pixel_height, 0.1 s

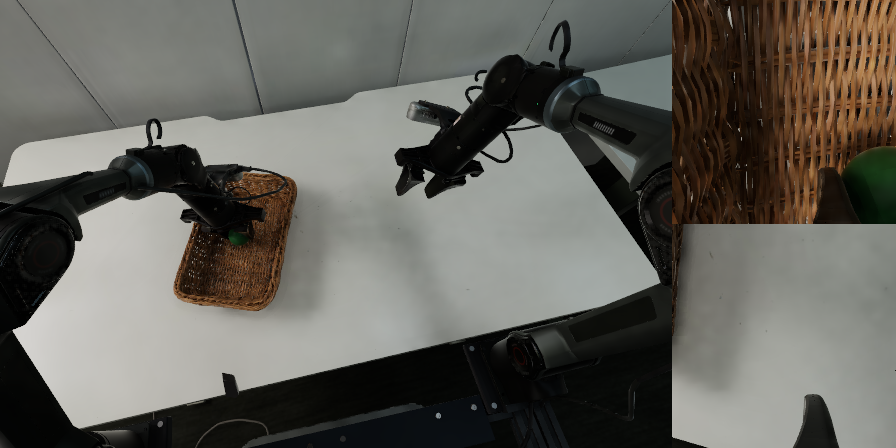R 142 499 340, -39 92 -7, 91 39 14, 55. L -199 625 316, 19 98 -1, 98 -20 -11, 43. Camera 683, 0 88 47, 100 0 0

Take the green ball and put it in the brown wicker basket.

R417188184500500500499 L240235052499500499518
